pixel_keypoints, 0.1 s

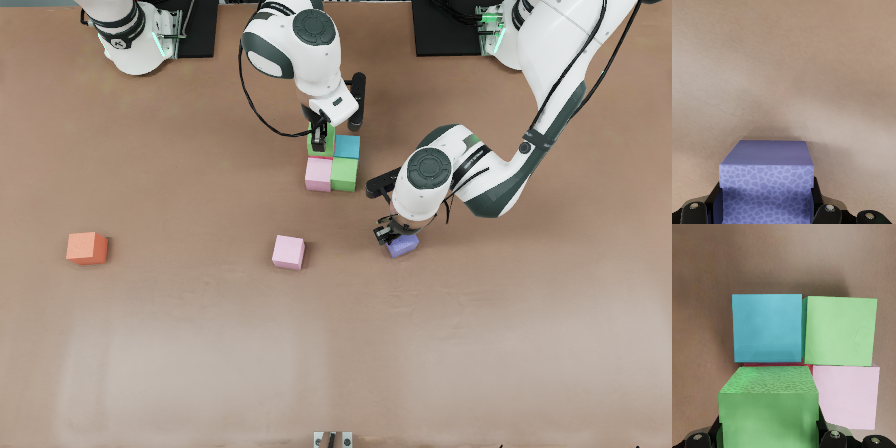R -34 -207 1056, 1 32 95, -7 94 -32, 59. L 149 26 1035, 1 32 95, 92 -38 11, 59. Camera 1034, -1 -33 -94

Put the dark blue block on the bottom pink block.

R483329503487343508483403498 L569494504570516501554525506
